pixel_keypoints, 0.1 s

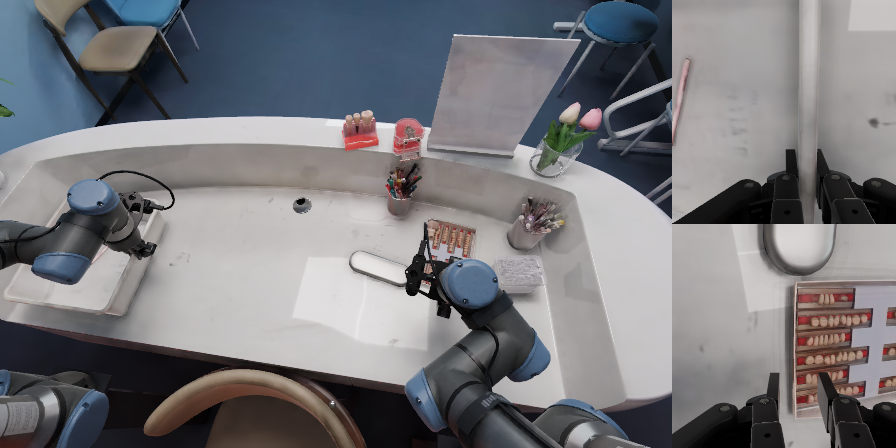R 262 153 809, 17 21 96, 28 -95 15, 28. L -536 82 902, -24 43 87, 96 25 14, 12. Camera 869, -7 -50 -86

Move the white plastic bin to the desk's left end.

R616592500605611499611577500 L288520500314550502291543498
